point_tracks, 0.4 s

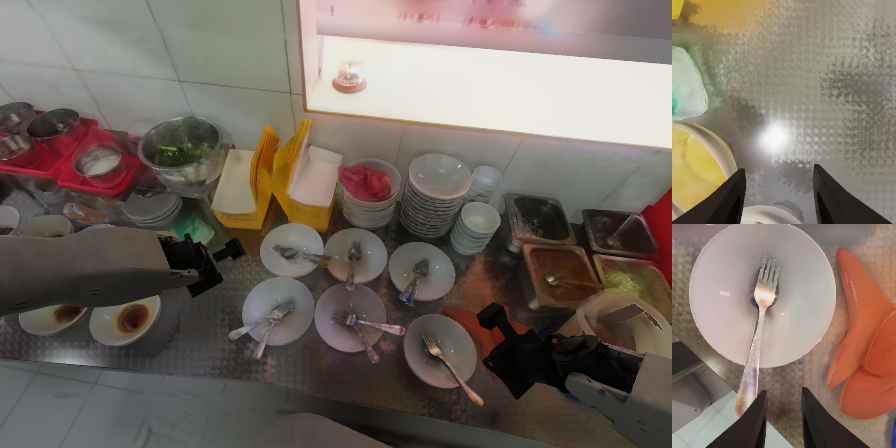R 299 261 636, -19 33 93, 83 -45 33, 21. L -312 119 789, -18 26 95, 51 85 -14, 41. Base. Head 21 53. Camera 834, 1 -59 -80
0: (539.5, 363.9, 0.525)
1: (484.6, 366.3, 0.629)
2: (499.1, 353.6, 0.643)
10: (193.2, 267.0, 0.675)
11: (210.9, 285.1, 0.785)
12: (199.1, 262.7, 0.794)
base: (0.000, 0.000, 0.000)
head: (0.361, 0.932)

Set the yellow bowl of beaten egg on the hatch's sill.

0: (539.2, 363.7, 0.525)
1: (484.3, 366.5, 0.629)
2: (499.3, 353.4, 0.643)
10: (176.2, 263.4, 0.687)
11: (190.8, 280.1, 0.797)
12: (175.5, 258.8, 0.798)
base: (0.000, 0.000, 0.001)
